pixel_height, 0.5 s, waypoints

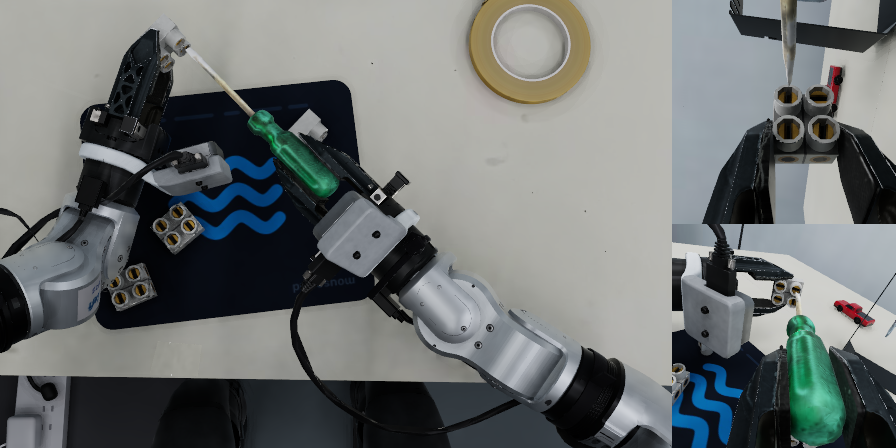R -7 606 138, -70 8 71, 66 -30 69, 23. L -124 628 232, 30 -5 95, 9 100 2, 32. Camera 728, 4 99 14, 100 -4 0

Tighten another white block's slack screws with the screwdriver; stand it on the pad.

R296160120514499486477 L157051099500500500468
